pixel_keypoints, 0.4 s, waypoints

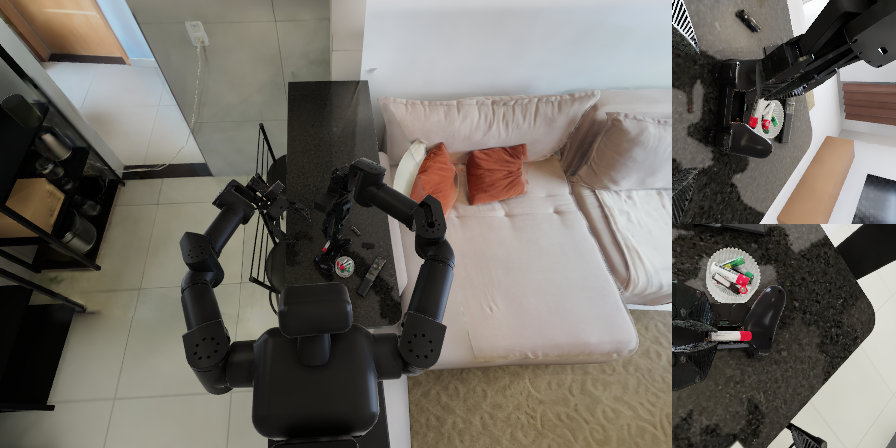R -21 53 1257, -18 82 55, -82 -43 37, 9. L -107 40 1272, 74 65 18, -49 71 -51, 95. Camera 1217, 0 -48 -88

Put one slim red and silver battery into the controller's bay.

R499482513496526511491522508 L445484500
